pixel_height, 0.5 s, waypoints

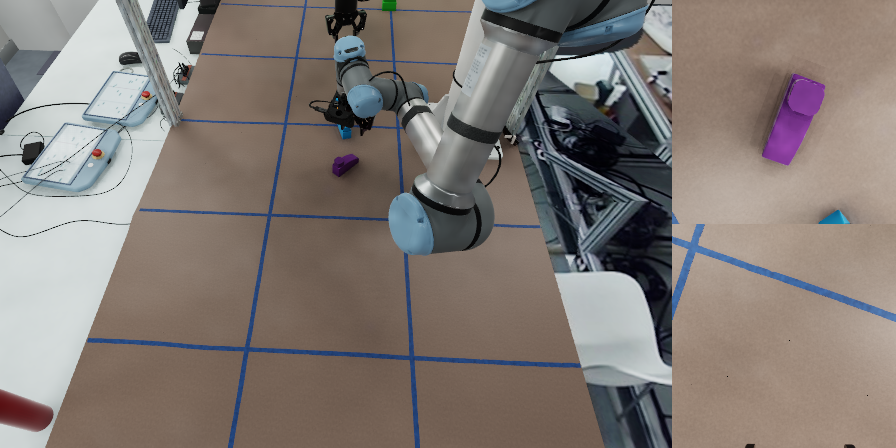R 38 822 1357, 0 100 -1, 96 0 27, 63. L 57 876 963, 7 98 18, -91 -1 41, 62. Camera 993, 0 82 57, 100 -1 0

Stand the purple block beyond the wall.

R345039172500500500499 L355134125480539512501
